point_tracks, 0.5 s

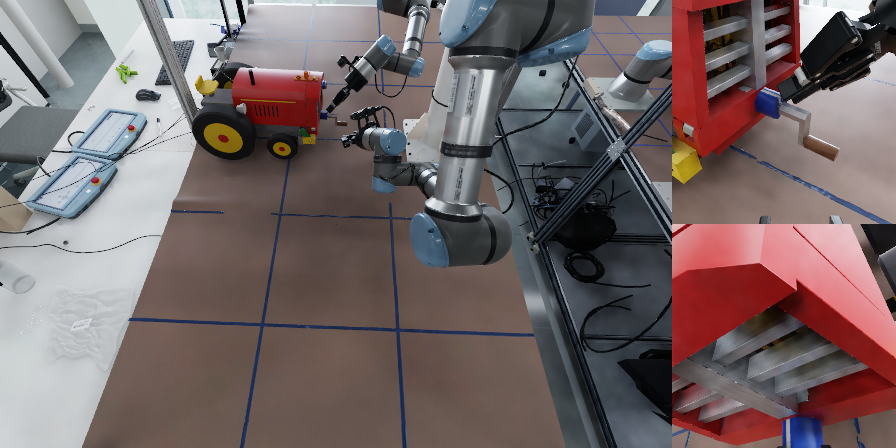R -22 -453 1349, -69 66 28, 7 -32 94, 27. L 54 -326 1277, -38 -27 88, 88 -39 26, 43. Camera 1009, 0 -56 -83
0: (351.8, 85.2, 1.315)
1: (329.7, 109.0, 1.327)
2: (330.8, 108.9, 1.371)
10: (365.2, 138.2, 1.171)
11: (357.8, 133.8, 1.285)
12: (343.1, 139.3, 1.269)

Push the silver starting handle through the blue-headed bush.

0: (350.2, 87.5, 1.319)
1: (327.8, 111.0, 1.321)
2: (329.3, 110.9, 1.384)
10: (365.3, 138.2, 1.171)
11: (357.9, 133.8, 1.285)
12: (343.2, 139.3, 1.269)
